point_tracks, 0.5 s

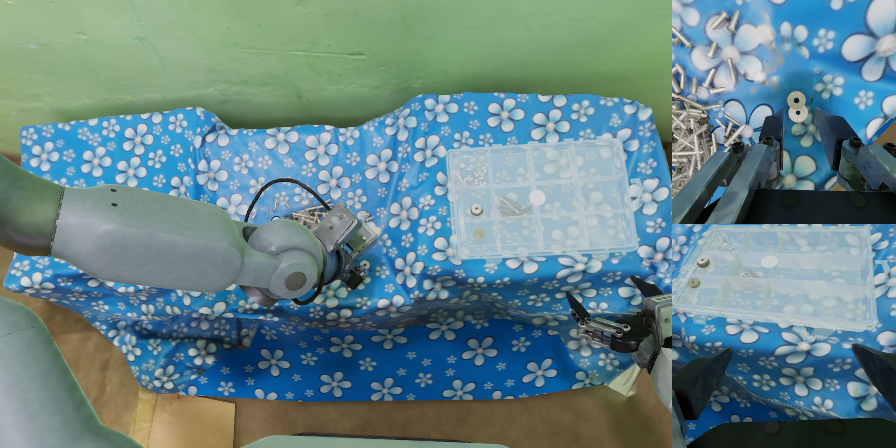R 402 93 742, -15 -55 82, 97 -24 2, 101. L 42 76 869, 36 11 93, 68 65 -34, 27. Camera 873, -9 -31 -95
0: (652.4, 343.4, 0.644)
1: (560.4, 294.0, 0.741)
2: (636.6, 274.9, 0.744)
10: (335.6, 264.0, 0.757)
11: (368.7, 275.5, 0.861)
12: (350.6, 257.7, 0.877)

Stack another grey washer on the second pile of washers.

10: (338.3, 257.0, 0.770)
11: (371.8, 271.7, 0.871)
12: (353.6, 254.5, 0.888)
